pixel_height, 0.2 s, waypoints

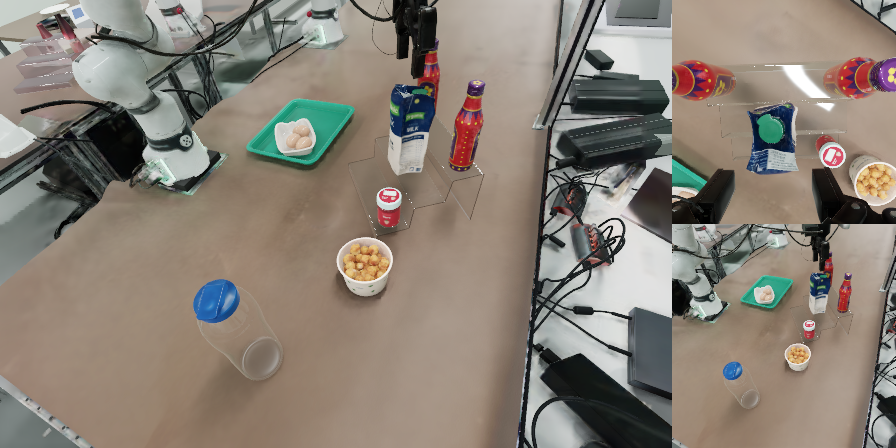R 108 308 662, -1 100 0, 20 0 -98, 64. Camera 648, -9 75 66, 99 11 0

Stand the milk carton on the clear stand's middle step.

R403066344500499502500
